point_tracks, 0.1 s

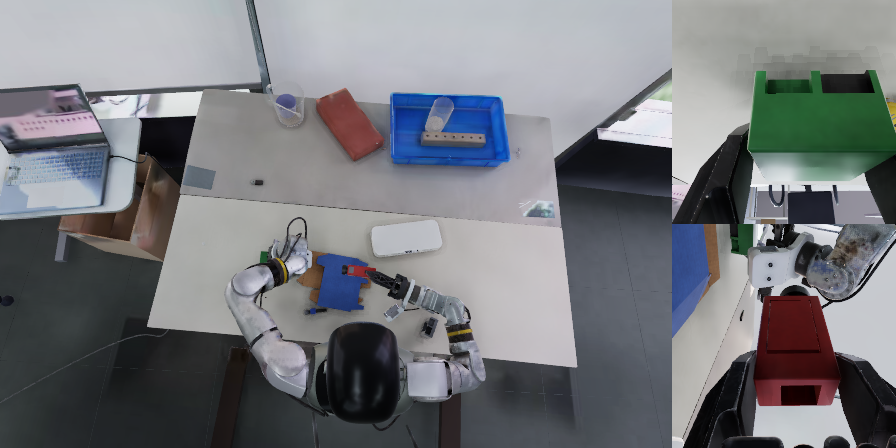R 90 129 976, -91 -39 15, -8 -19 -98, 40. L -185 107 1071, -48 27 83, -4 94 -33, 52. Camera 1084, 1 -32 -95
0: (413.9, 293.3, 0.958)
1: (370.4, 274.5, 1.005)
2: (370.6, 273.0, 0.947)
10: (286.9, 252.9, 0.971)
11: (269.8, 274.1, 1.059)
12: (272.2, 249.6, 1.083)

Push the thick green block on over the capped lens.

0: (413.9, 293.2, 0.958)
1: (370.5, 274.0, 0.986)
2: (370.5, 273.5, 0.966)
10: (286.6, 251.7, 0.940)
11: (277.8, 266.4, 1.044)
12: (279.1, 255.6, 1.054)
